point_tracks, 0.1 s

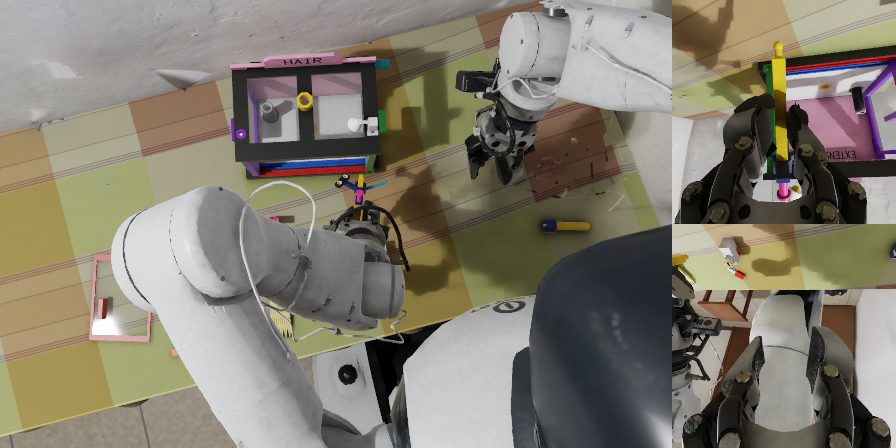R 232 -79 964, -12 55 82, 99 -3 16, 40. L 36 -15 1055, 0 -41 91, -100 -7 -3, 10. Camera 1185, -1 -8 -100
0: (514.1, 118.6, 0.865)
1: (468.2, 172.9, 0.959)
2: (505.0, 172.2, 0.968)
10: (359.8, 246.3, 0.946)
11: (348.7, 214.3, 1.055)
12: (366.4, 215.6, 1.056)

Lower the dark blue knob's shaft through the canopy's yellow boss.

0: (523.2, 126.7, 0.862)
1: (487.4, 184.8, 0.958)
2: (522.7, 174.1, 0.967)
10: (335.0, 247.1, 0.966)
11: (325.2, 210.9, 1.070)
12: (336.9, 210.2, 1.071)
